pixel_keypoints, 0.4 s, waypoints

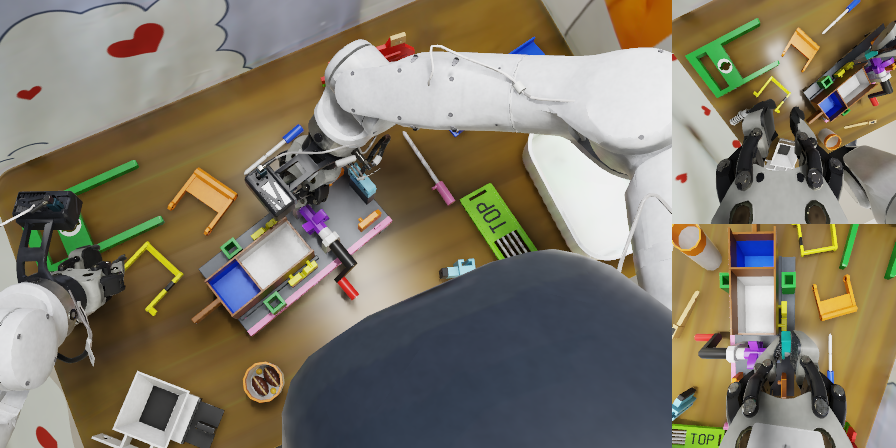R -78 -34 951, -50 57 66, -64 -75 16, 12. L -299 54 837, 12 -27 96, 99 -3 -13, 19. Camera 1030, 0 -21 -98

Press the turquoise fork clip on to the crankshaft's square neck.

R487391502454473505446458502 L227613500287561500264562500
